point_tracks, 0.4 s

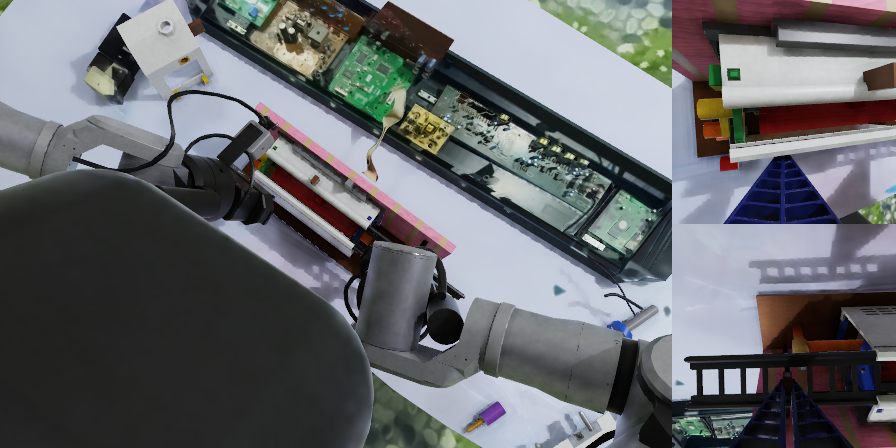R 100 71 852, 12 2 99, -80 -59 11, 8. L -106 -43 918, 46 -2 89, 73 57 -36, 0. Camera 989, 0 -18 -98
0: (402.1, 277.6, 0.733)
1: (409.9, 277.0, 0.851)
2: (395.0, 266.0, 0.854)
10: (223.8, 195.9, 0.811)
11: (275.0, 200.8, 0.914)
12: (266.4, 193.9, 0.921)

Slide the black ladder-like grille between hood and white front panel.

0: (395.9, 272.3, 0.734)
1: (402.7, 271.1, 0.852)
2: (391.9, 263.1, 0.855)
10: (223.8, 195.9, 0.811)
11: (274.9, 200.8, 0.914)
12: (266.3, 193.9, 0.921)
